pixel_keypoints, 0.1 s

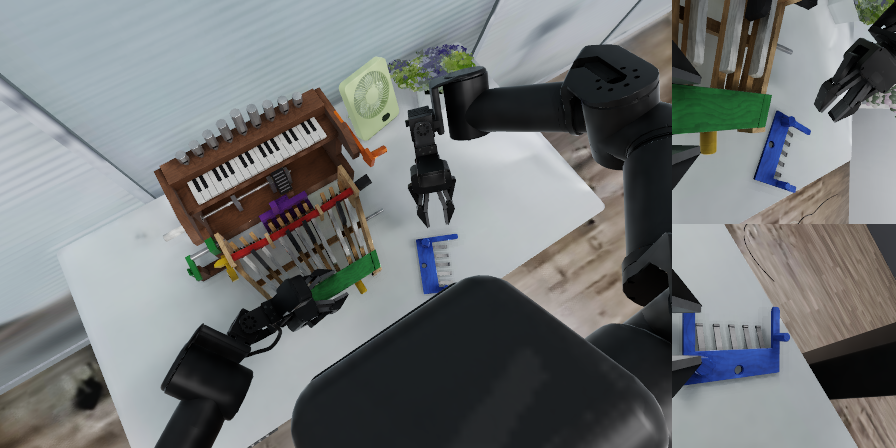R 220 -13 797, 25 86 44, -96 15 25, 33. L -3 129 752, 74 -27 62, 52 81 -28, 47. Camera 848, 0 -31 -95

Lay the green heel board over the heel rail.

R592415500614488499587494501 L450628497506611498490574496
